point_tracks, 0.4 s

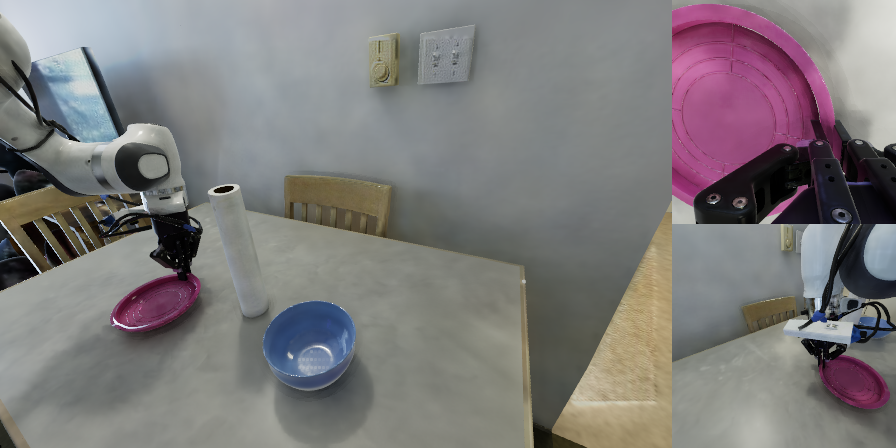R -375 123 679, 5 95 31, 26 -31 91, 9. Camera 429, -8 -89 -45
0: (173.0, 227.9, 0.642)
1: (179.7, 276.6, 0.665)
2: (188.8, 271.0, 0.692)

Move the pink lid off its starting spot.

0: (168.4, 222.1, 0.631)
1: (175.9, 271.2, 0.657)
2: (182.4, 267.5, 0.676)
